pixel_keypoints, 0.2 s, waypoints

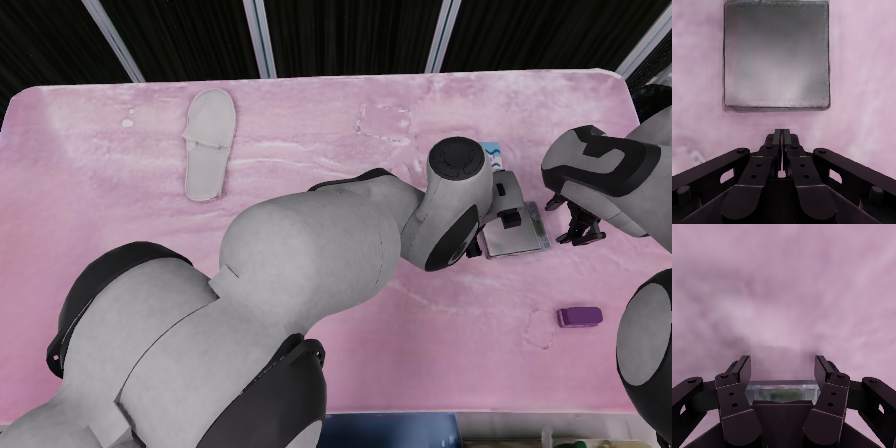R 431 -4 892, -10 39 92, 15 92 -37, 58. L 251 23 880, 30 33 90, 15 91 -38, 1. Camera 858, -2 -37 -93

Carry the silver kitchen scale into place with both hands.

R757459508713474506726525509 L630483517634520517632508514
